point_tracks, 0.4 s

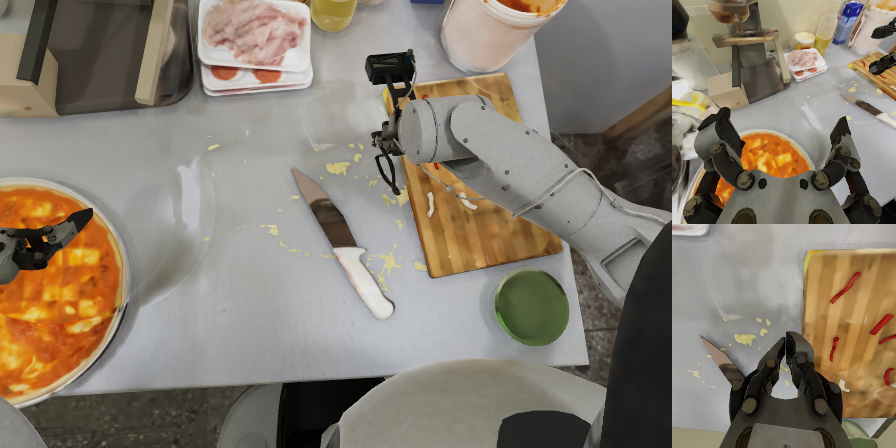R 88 -144 855, -20 -12 97, 97 -16 18, 0. L -347 -41 596, 27 -78 57, 94 34 1, 121. Camera 831, 13 -26 -96
0: (413.5, 134.8, 0.739)
1: (383.1, 138.8, 0.854)
2: (394.4, 137.3, 0.857)
10: (-32.0, 274.6, 0.528)
11: (95.1, 209.3, 0.596)
12: (-18.9, 168.4, 0.595)

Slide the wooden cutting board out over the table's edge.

0: (408.6, 139.4, 0.752)
1: (379.2, 142.8, 0.867)
2: (390.4, 141.2, 0.870)
